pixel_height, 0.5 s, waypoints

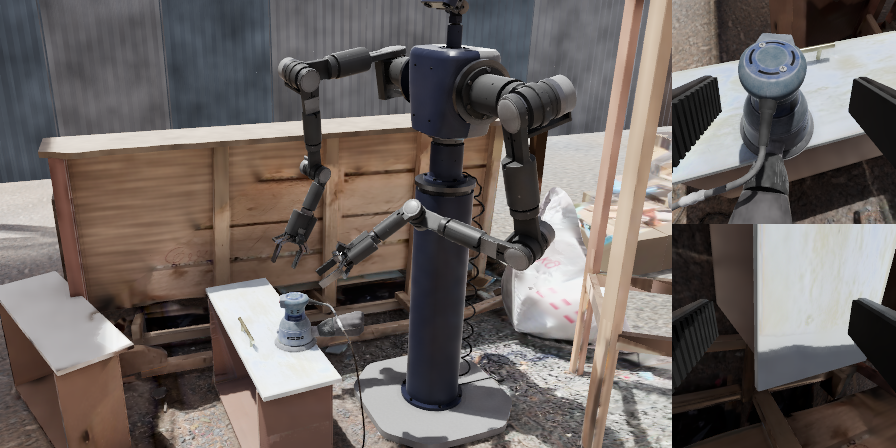R -180 852 1929, -41 89 -21, -79 -46 -41, 74. L -48 763 1624, -79 60 -11, -14 0 99, 74. Camera 1333, 0 34 94, 100 0 0

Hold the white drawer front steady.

R275291389499499500489 L310299520500547500500
